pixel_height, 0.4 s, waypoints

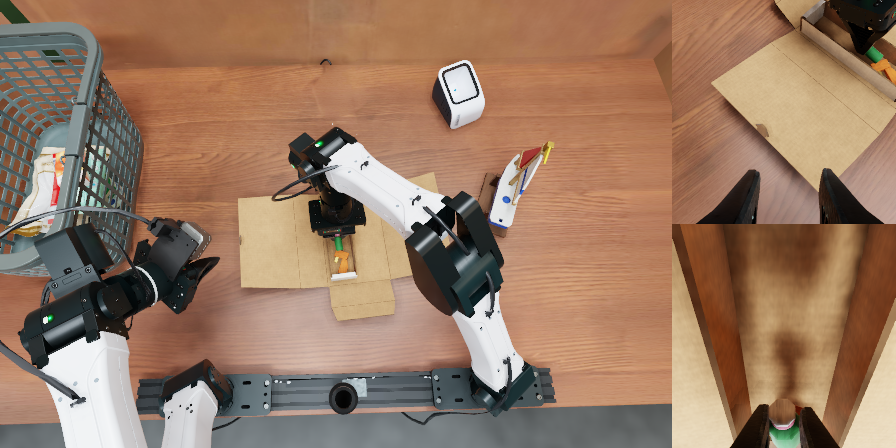R 3 754 234, 3 97 -24, 99 1 13, 15. L -211 603 150, 44 71 55, 78 0 -62, 27. Camera 793, 0 95 33, 100 0 0

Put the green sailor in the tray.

R338236040500500500515 L205258190500500500501
